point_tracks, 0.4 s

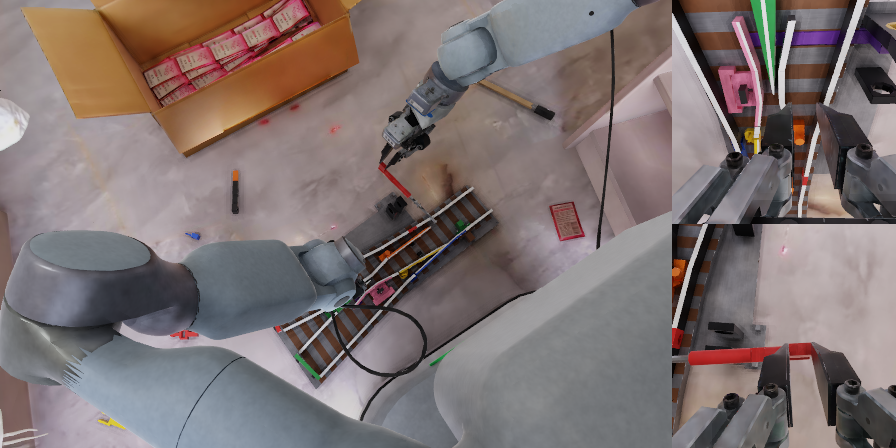R 104 -128 1021, -38 52 76, -69 -71 13, 15. L 36 105 992, 19 11 98, -59 -78 20, 16. Camera 1089, 0 -25 -97
0: (414.1, 124.9, 0.929)
1: (391.2, 169.1, 1.019)
2: (379.3, 157.5, 1.023)
10: (343.2, 275.1, 0.875)
11: (348.3, 268.2, 0.995)
12: (358.8, 282.5, 0.988)

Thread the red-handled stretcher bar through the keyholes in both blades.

0: (412.2, 131.4, 0.945)
1: (386.2, 171.9, 1.035)
2: (380.1, 165.0, 1.038)
10: (343.2, 275.1, 0.875)
11: (348.2, 268.1, 0.995)
12: (358.9, 282.5, 0.988)
